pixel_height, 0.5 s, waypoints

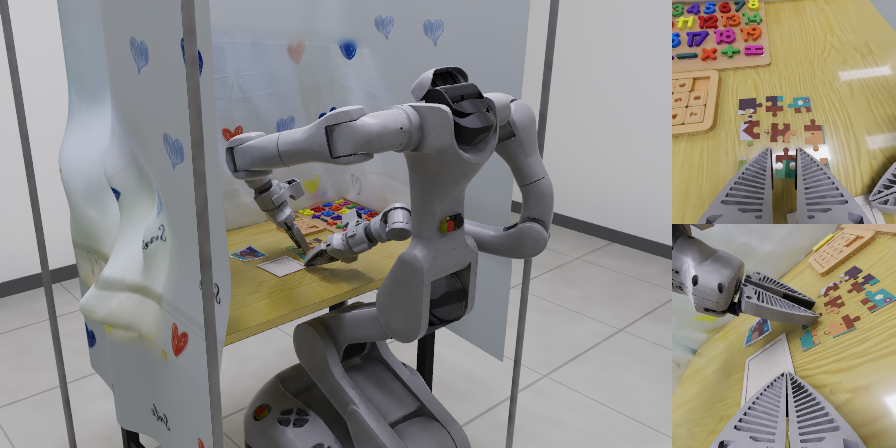R -81 792 1848, -74 53 42, 68 60 43, 0. L -103 790 1968, 42 87 27, 52 1 -85, 31. Camera 810, 0 34 94, 100 0 0

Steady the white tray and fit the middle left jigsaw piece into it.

R309264013499500500500 L302248014499500500501
